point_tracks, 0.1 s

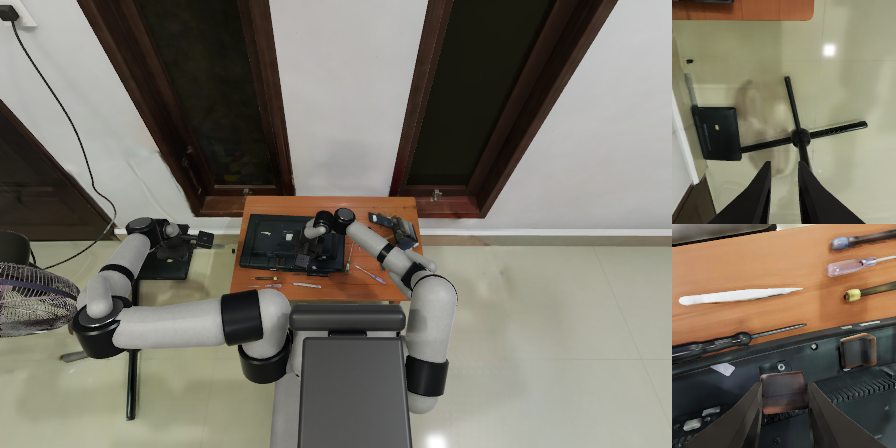R -113 112 1246, -26 67 70, -95 -29 -7, 28. L -445 92 1091, -1 54 84, 0 84 -54, 17. Camera 1191, 1 -54 -84
0: (309.9, 234.2, 1.162)
1: (309.3, 259.6, 1.248)
2: (295.5, 255.5, 1.244)
10: (169.0, 234.1, 0.990)
11: (182.7, 260.9, 1.081)
12: (185.5, 249.7, 1.101)

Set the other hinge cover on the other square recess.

0: (310.4, 233.5, 1.164)
1: (308.9, 258.7, 1.249)
2: (296.7, 255.1, 1.246)
10: (169.0, 234.2, 0.990)
11: (182.6, 261.0, 1.081)
12: (185.5, 249.6, 1.101)
